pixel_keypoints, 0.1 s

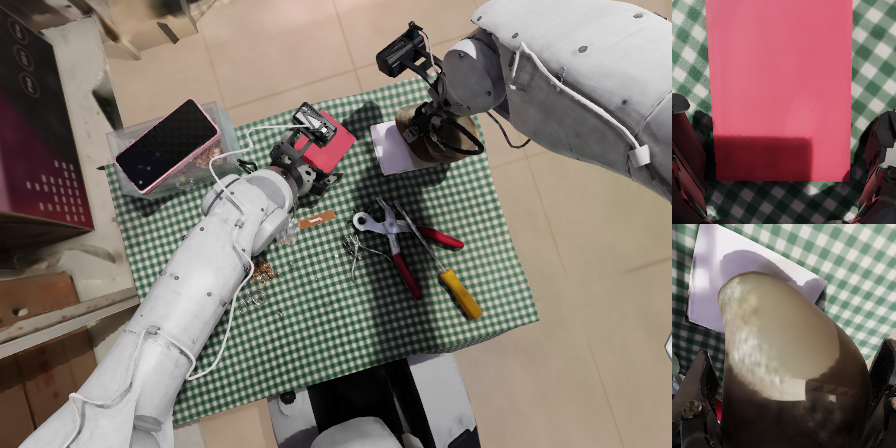R 165 -184 604, -5 -4 100, 78 -63 1, 101. L -41 -132 680, 36 -49 79, 78 62 3, 106. Camera 683, -1 -3 -100

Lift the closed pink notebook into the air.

R621311500573369500614319500 L450438497501430500453373498
